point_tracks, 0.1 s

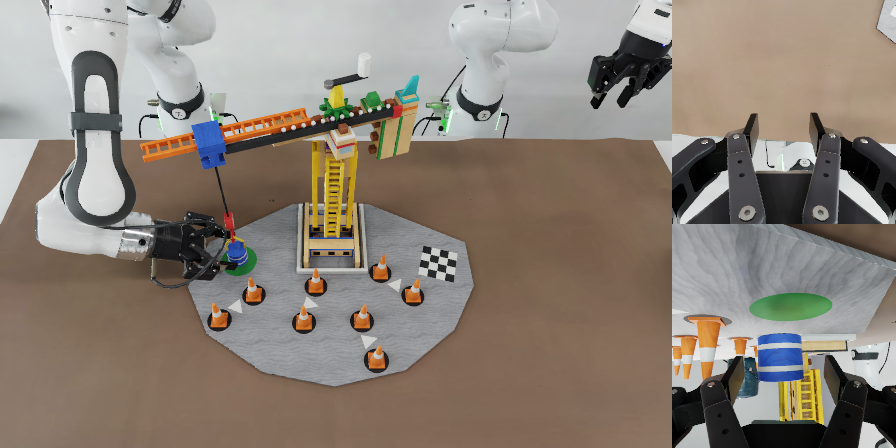R -211 55 983, 84 17 52, -17 -82 55, 73. L 512 -230 899, -4 59 81, -99 6 -8, 50. Camera 890, 3 -59 -81
0: (174.0, 241.9, 0.920)
1: (234.6, 270.5, 0.957)
2: (232.0, 231.9, 1.008)
10: (644.7, 44.4, 0.802)
11: (591.3, 102.1, 0.896)
12: (626.8, 100.8, 0.902)

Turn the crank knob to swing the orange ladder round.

0: (172.7, 241.5, 0.919)
1: (233.5, 269.8, 0.956)
2: (230.8, 231.2, 1.007)
10: (643.1, 43.3, 0.801)
11: (589.6, 101.2, 0.894)
12: (625.1, 100.5, 0.900)
